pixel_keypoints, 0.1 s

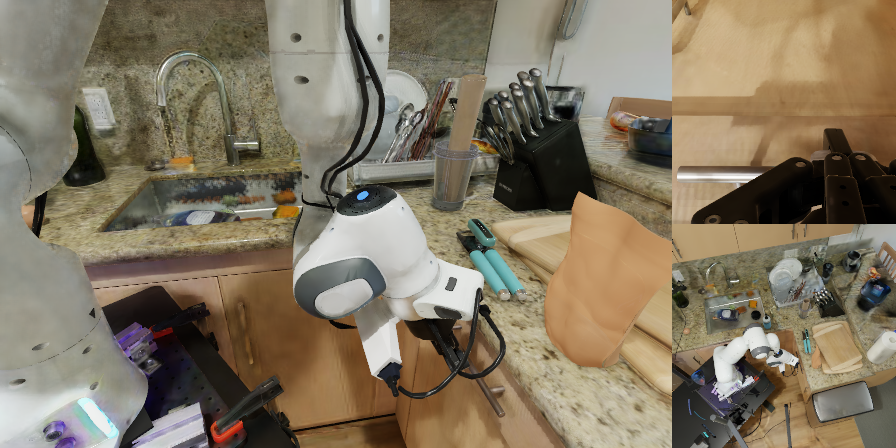R 198 227 543, 48 75 46, -15 -45 88, 0. Camera 515, -1 -89 -46

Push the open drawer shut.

R606643516634715516627701516
